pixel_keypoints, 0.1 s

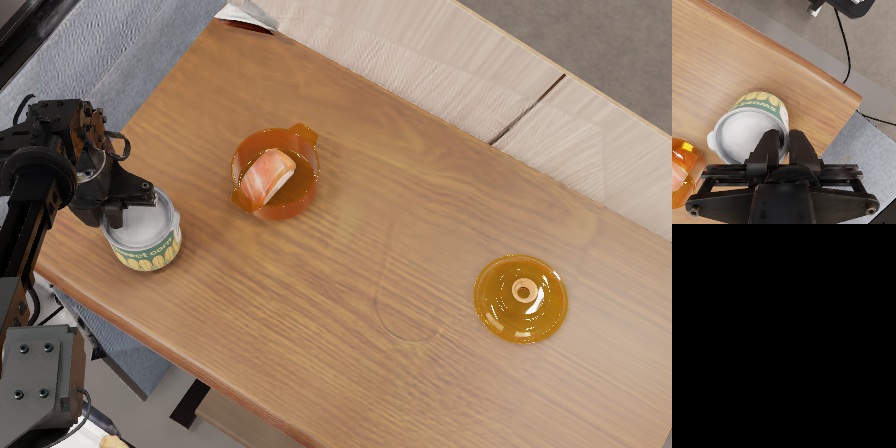R -207 -11 849, -1 39 92, -100 -5 2, 8. Camera 845, 0 -40 -92

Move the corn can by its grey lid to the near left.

R239391509282490507260488506
